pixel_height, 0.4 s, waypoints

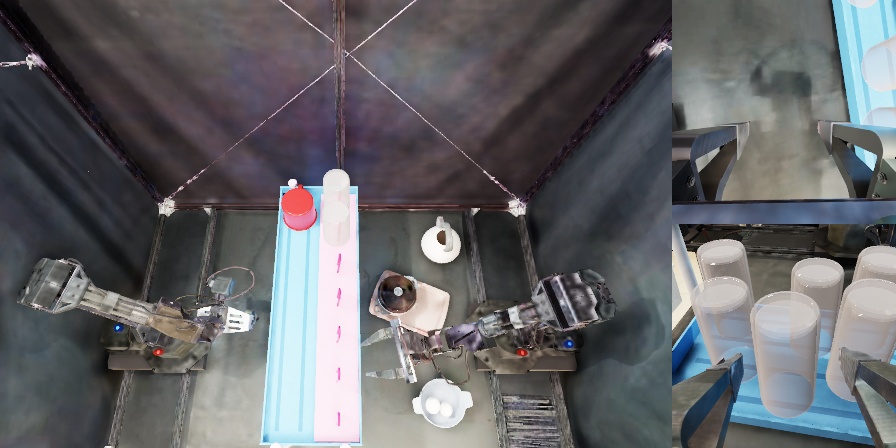R 63 1045 128, -96 21 -19, -20 -1 98, 62. L -279 1130 253, 28 89 36, 96 -23 -18, 62. Camera 1213, -1 90 43, 100 1 0

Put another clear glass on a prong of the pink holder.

R341365157500501501501 L243316083500500500500
